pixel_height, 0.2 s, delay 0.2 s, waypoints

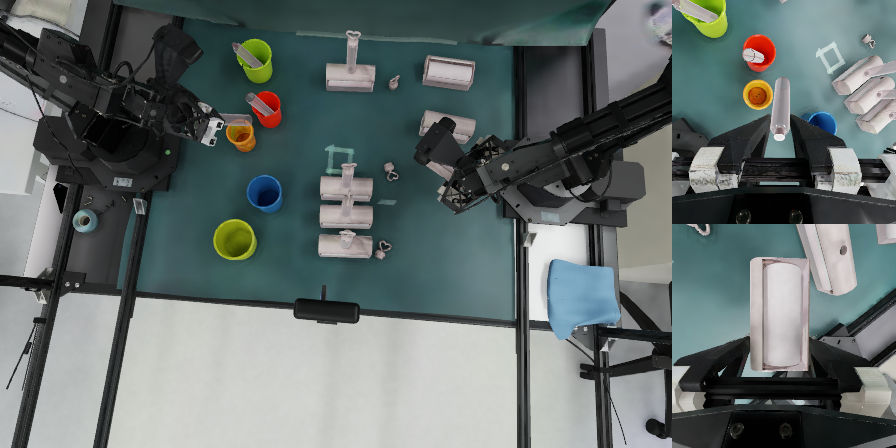R 273 797 266, 13 93 33, 58 -34 74, 60. L -213 693 336, 46 85 25, 76 -23 -62, 20. Camera 901, 1 98 20, 100 -1 0

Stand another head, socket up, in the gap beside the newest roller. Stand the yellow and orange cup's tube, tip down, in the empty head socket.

R471174110484511467460 L214113236512526473480
